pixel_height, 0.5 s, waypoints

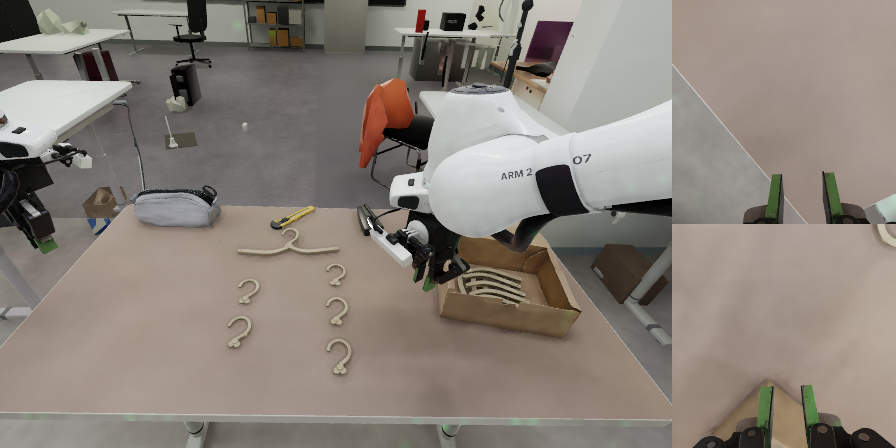R 177 452 432, -1 100 1, -57 -1 82, 18. L -503 394 447, 0 100 0, 86 0 -50, 29. Camera 577, 2 60 80, 100 -3 0

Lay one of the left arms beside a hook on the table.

R477252131500536499501 L043243182500500500499
